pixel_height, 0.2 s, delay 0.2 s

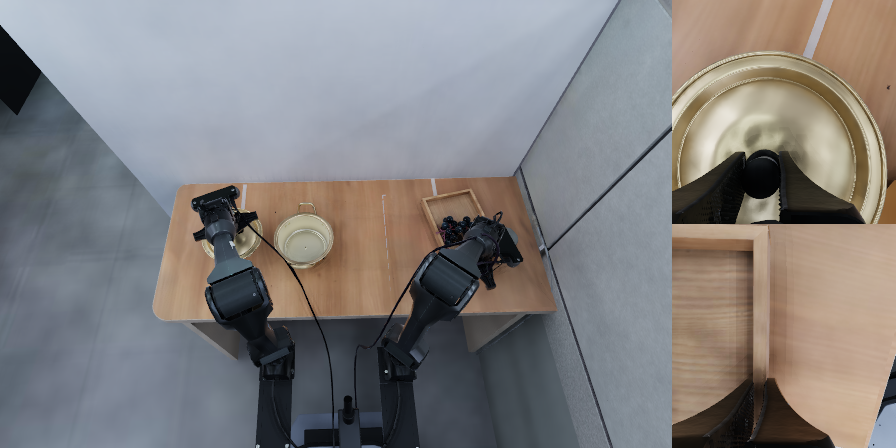R 351 988 414, 17 99 2, 23 -2 -97, 7. L -312 932 510, -14 94 31, 92 1 40, 23. Camera 1037, -2 87 49, 100 2 0

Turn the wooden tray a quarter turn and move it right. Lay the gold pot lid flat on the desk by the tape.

R478266053502526497493 L228237062501494500477
